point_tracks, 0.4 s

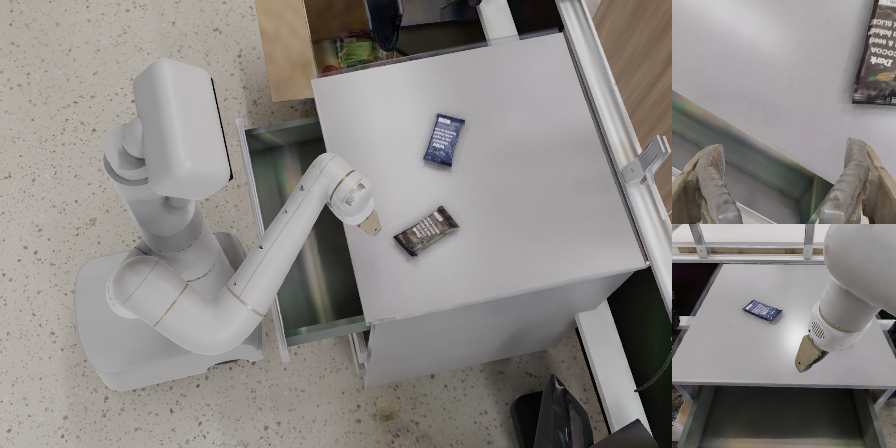R 48 -23 1800, 16 18 97, 69 68 -24, 95. Camera 1769, 0 -33 -94
0: (350.3, 202.1, 1.684)
1: (339.6, 195.4, 1.814)
2: (376.8, 231.9, 1.787)

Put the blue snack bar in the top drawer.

0: (367.6, 184.5, 1.693)
1: (354.3, 179.4, 1.823)
2: (395.5, 212.0, 1.797)
